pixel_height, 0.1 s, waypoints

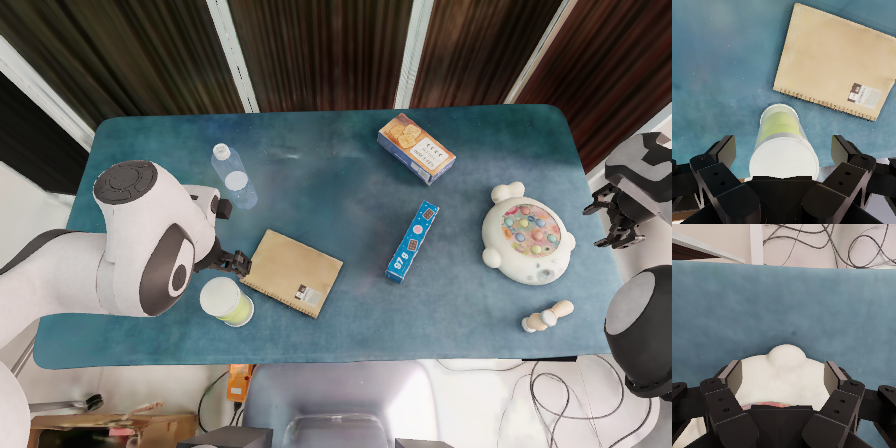R 589 782 338, -12 99 0, 5 0 -100, 72. L -240 673 205, 1 100 -2, 99 -1 -14, 85. Camera 869, -2 91 41, 100 2 0

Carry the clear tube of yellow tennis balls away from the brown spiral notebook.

R595227087500499500501 L218275195502498501501
